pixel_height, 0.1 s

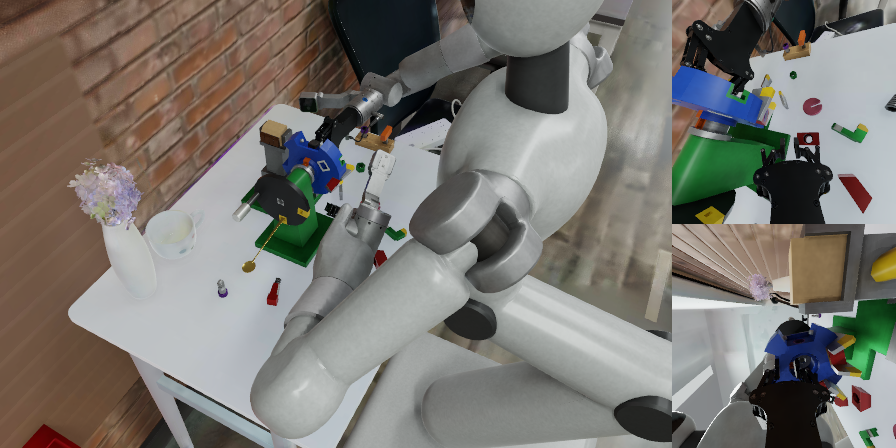R -45 804 959, -59 1 -81, 2 100 0, 26. L 16 910 871, -13 62 77, 91 38 -15, 16. Camera 983, 0 73 68, 100 0 0

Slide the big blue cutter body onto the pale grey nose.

R316149180500500500515 L345213074500500500501
